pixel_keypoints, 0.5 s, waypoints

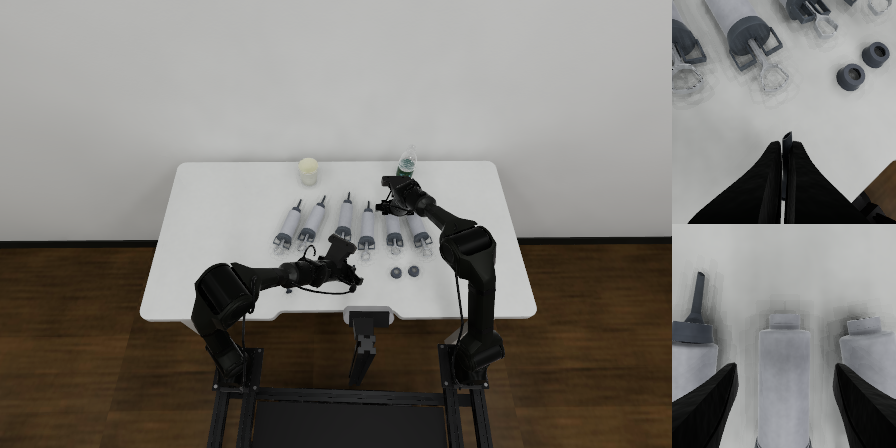R 192 -37 1186, 0 22 98, 100 -2 0, 60. L 45 131 1061, 49 7 87, 78 39 -48, 5. Camera 1079, 0 -50 -87

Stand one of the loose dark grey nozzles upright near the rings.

R564466494544481494571480495 L513593491540579483536574479
